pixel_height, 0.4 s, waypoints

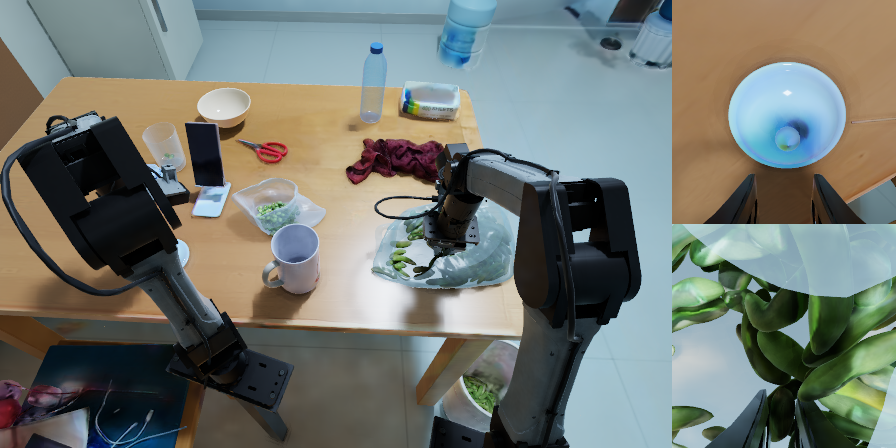R 221 668 430, -1 100 2, 99 2 -10, 17. L -365 608 427, 0 100 0, 70 0 -71, 31. Camera 698, 0 80 60, 100 0 0

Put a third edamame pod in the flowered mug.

R440250029500500500492 L149234090500500500501
